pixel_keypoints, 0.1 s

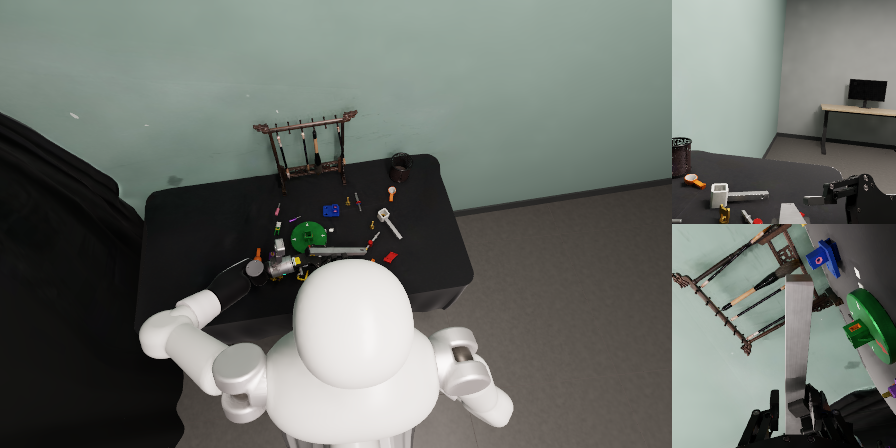R 23 120 1189, -42 -81 40, -45 57 69, 28. L -15 98 1195, 96 -26 10, 27 82 -50, 20. Camera 1267, -2 -43 -90

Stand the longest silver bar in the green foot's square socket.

R524603497512550494504562500 L461557500496546504495539496
